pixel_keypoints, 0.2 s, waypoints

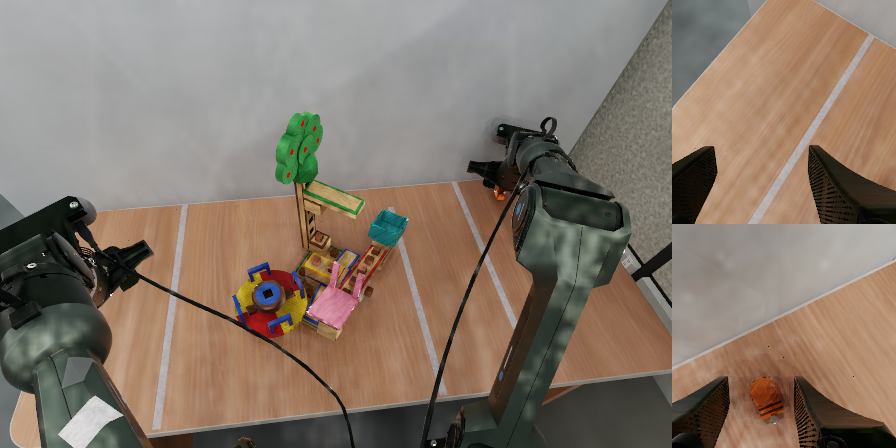R 361 -84 840, 18 15 97, 93 29 -22, 40. L -317 86 508, -35 19 92, 74 -54 40, 58. Camera 657, 0 -60 -80

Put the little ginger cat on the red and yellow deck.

R681419501661440496670444507 L234592500291570502229628499
